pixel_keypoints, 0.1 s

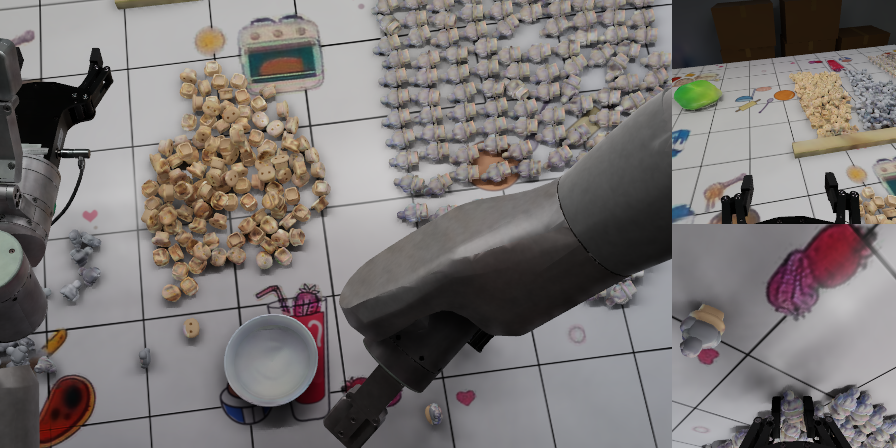R 128 90 873, 23 6 97, -73 -65 21, 21. L -274 -157 816, -2 -82 58, 100 1 4, 70. Camera 874, 0 -31 -95

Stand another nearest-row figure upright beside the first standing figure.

R617631493635648495610612494
